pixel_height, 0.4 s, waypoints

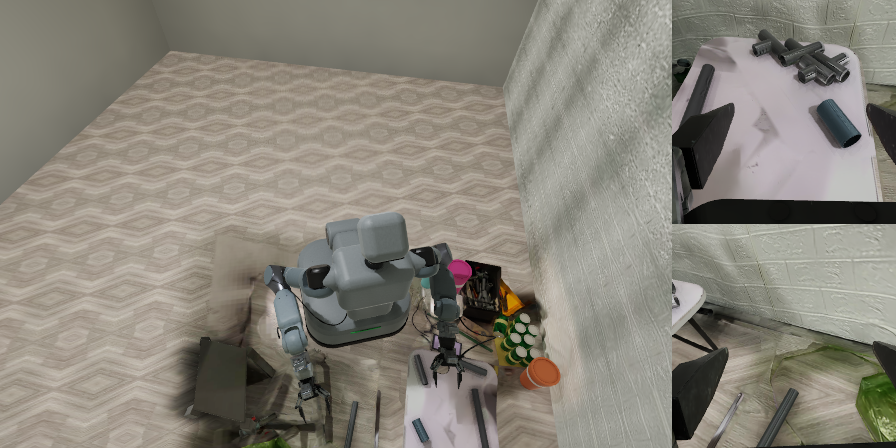R -69 1482 228, 31 47 -83, -95 11 -29, 93. L 437 1451 332, -6 44 -90, -100 -1 6, 85. Camera 1915, 0 78 62, 100 0 0

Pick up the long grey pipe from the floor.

R329417354523509499491 L418395404519505498483
